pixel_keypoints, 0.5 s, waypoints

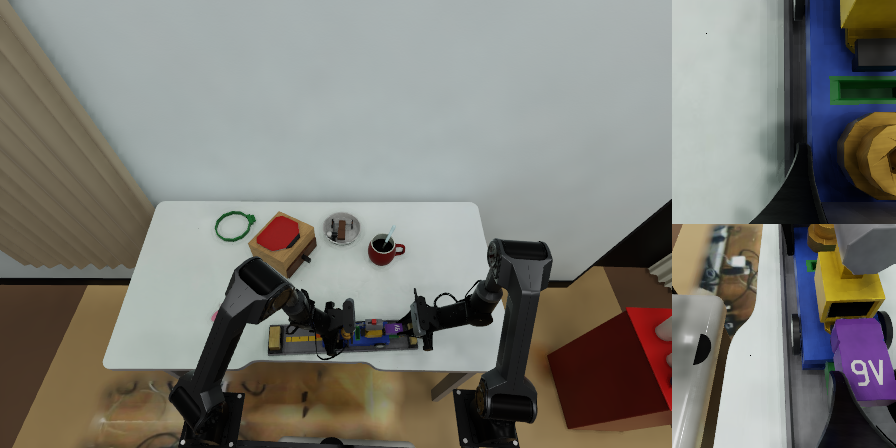R 183 291 1009, -75 38 54, -1 -83 56, 26. L 23 317 1038, 51 47 72, 4 83 -56, 60. Camera 1065, -1 -57 -82

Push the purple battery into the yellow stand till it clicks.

R601640501563660508562649494 L486647500509674511507654489
